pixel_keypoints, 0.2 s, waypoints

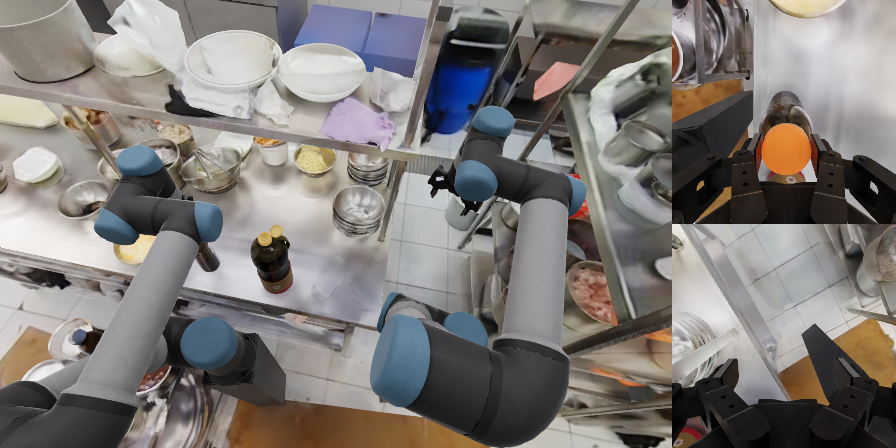R 309 -56 910, -3 52 85, 77 56 -32, 85. L -404 24 909, -2 53 85, 16 -84 52, 41. Camera 1047, 2 -53 -85

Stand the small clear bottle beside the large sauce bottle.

L365476519380507506378517529
